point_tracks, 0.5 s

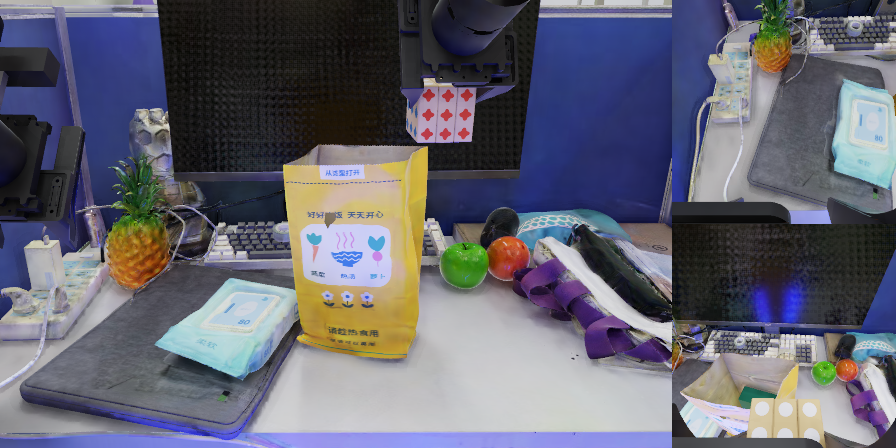R 107 -128 599, -7 5 100, 100 -3 7, 53. L -305 16 586, -1 35 94, 100 1 0, 72. Camera 450, 0 -94 -35
0: (476.4, 61.9, 0.479)
1: (404.6, 100.2, 0.596)
2: (474.7, 99.1, 0.601)
10: (-37.4, 192.1, 0.473)
11: (79.2, 240.3, 0.586)
12: (-12.4, 239.7, 0.586)

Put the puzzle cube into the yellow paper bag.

0: (393.3, 76.4, 0.549)
1: (366.7, 101.2, 0.669)
2: (395.3, 100.4, 0.670)
10: (-37.4, 192.3, 0.474)
11: (79.6, 240.6, 0.586)
12: (-12.7, 240.0, 0.586)
